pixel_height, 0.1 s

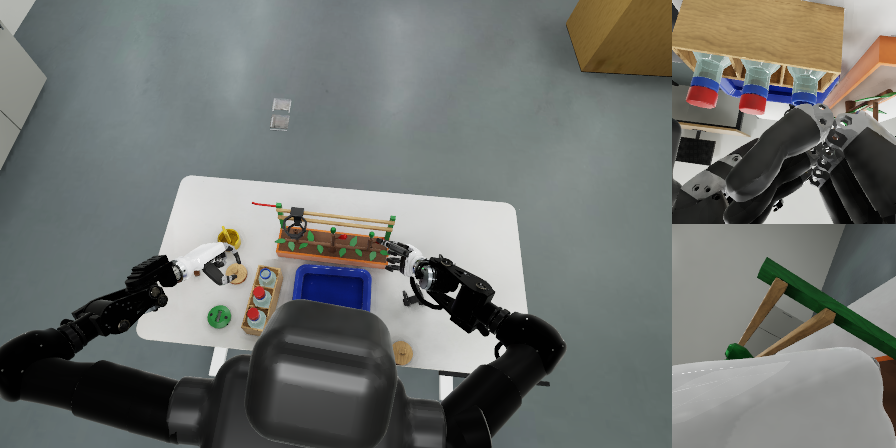R 142 1037 463, -71 6 70, 39 86 32, 36, tips -37 128 191, -36 185 197, -41 131 146, -61 134 136, -82 139 129. L -241 1010 365, 83 53 -15, 10 13 99, 34, tips 52 110 186, 56 179 197, 56 125 144, 76 130 135, 97 134 126. Camera 1180, 1 90 44, 100 -2 0

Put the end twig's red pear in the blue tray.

R381240142500500500497 L237269170500500500506t500501500i500500500
